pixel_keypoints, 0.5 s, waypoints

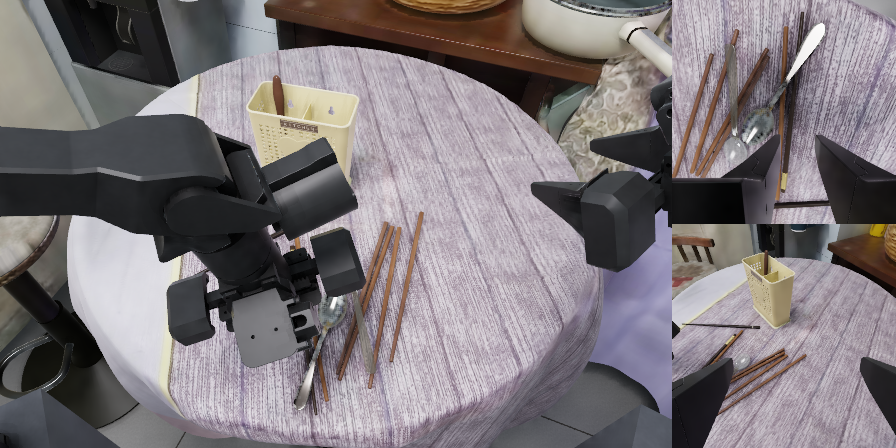R 212 -49 411, -54 -20 82, 78 -48 40, 86. L -55 95 506, 18 52 84, -95 31 1, 23. Camera 550, 1 -64 -77

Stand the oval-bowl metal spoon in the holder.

R885444500 L454675490444742483477758470
